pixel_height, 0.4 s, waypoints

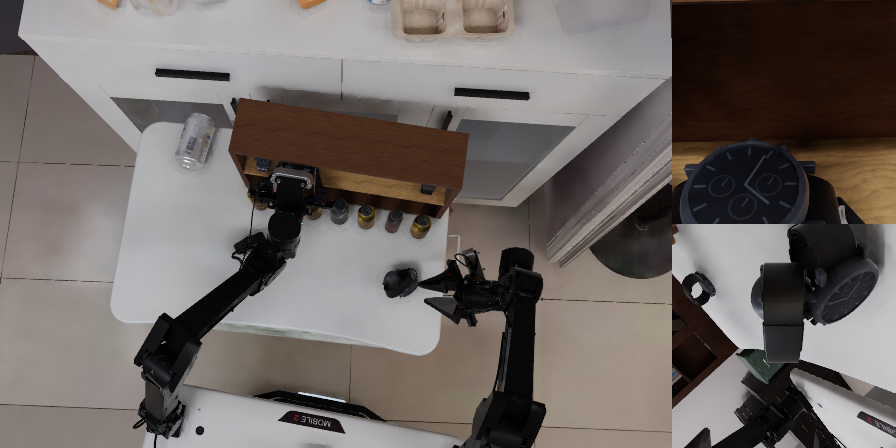R 184 1281 142, -83 54 10, 35 66 -66, 44. L -73 1242 393, 16 21 97, 99 0 -16, 70. Camera 1394, 0 98 22, 100 0 0

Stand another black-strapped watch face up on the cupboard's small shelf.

R426293113500500500499 L300165145500500500459
